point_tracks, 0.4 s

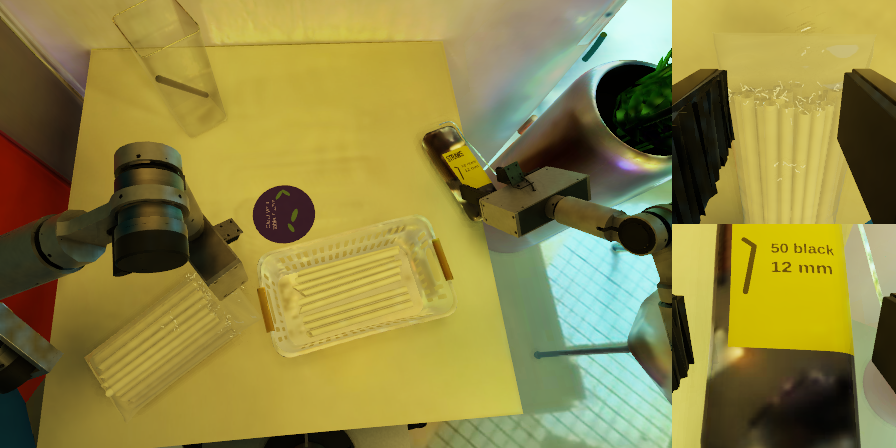R 280 -75 765, -32 -30 90, 89 -42 18, 72. L -182 63 606, -10 37 92, 65 72 -22, 40. Camera 750, 5 -32 -94
0: (533.3, 199.7, 0.658)
1: (464.4, 194.0, 0.757)
2: (504.8, 174.4, 0.774)
10: (195.8, 239.2, 0.495)
11: (225.6, 281.8, 0.599)
12: (201.7, 251.4, 0.612)

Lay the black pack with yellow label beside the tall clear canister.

0: (528.1, 203.8, 0.673)
1: (461.2, 197.8, 0.772)
2: (500.8, 178.5, 0.789)
10: (195.8, 239.2, 0.495)
11: (225.5, 281.8, 0.599)
12: (201.7, 251.5, 0.612)
